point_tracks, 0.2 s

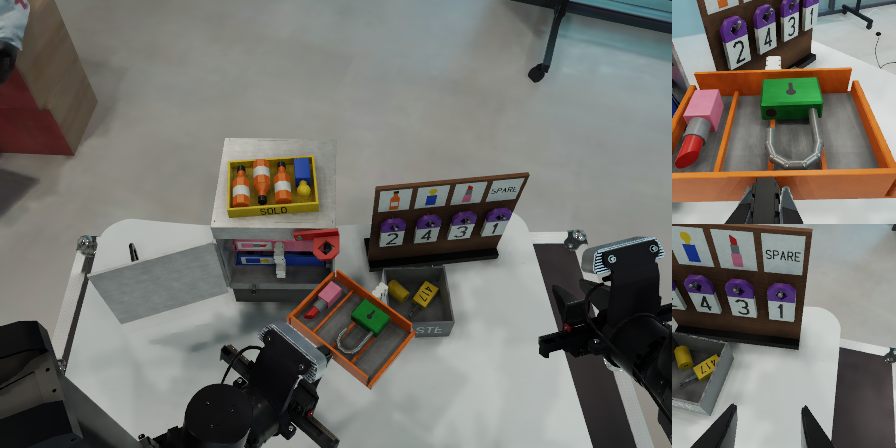R 277 78 655, -22 -39 89, 97 -20 15, 32. L -20 163 679, 61 -39 69, 76 53 -37, 12. Camera 780, 1 -58 -82
0: (646.1, 352.4, 0.548)
1: (552.6, 295.9, 0.652)
2: (592.4, 286.3, 0.659)
10: (248.3, 422.1, 0.596)
11: (329.3, 367.1, 0.673)
12: (309.4, 350.8, 0.685)

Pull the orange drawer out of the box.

0: (646.0, 352.5, 0.548)
1: (553.2, 295.8, 0.652)
2: (591.9, 286.4, 0.659)
10: (255.5, 410.9, 0.610)
11: (343.8, 368.5, 0.675)
12: (333.7, 355.9, 0.684)
